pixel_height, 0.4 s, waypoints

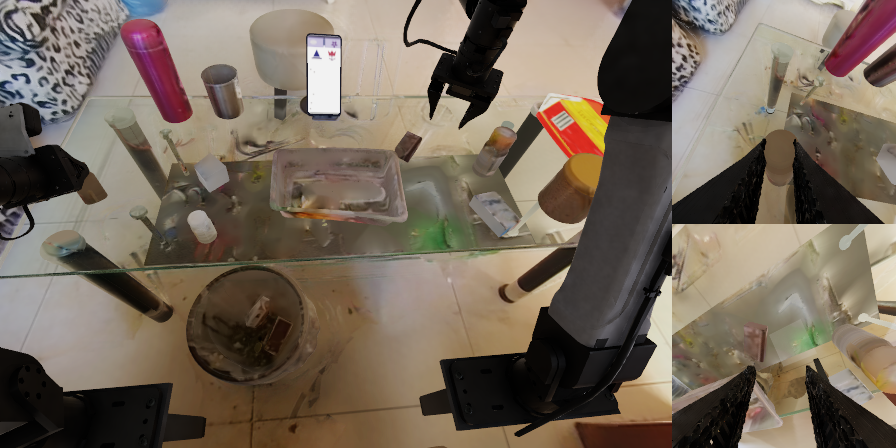R 218 359 473, -3 100 6, 91 5 -41, 53. L -414 400 352, -6 67 74, 95 -18 25, 27. Camera 458, 4 84 55, 100 -4 0

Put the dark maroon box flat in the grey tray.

R411132048491514497499 L065143093542511523489
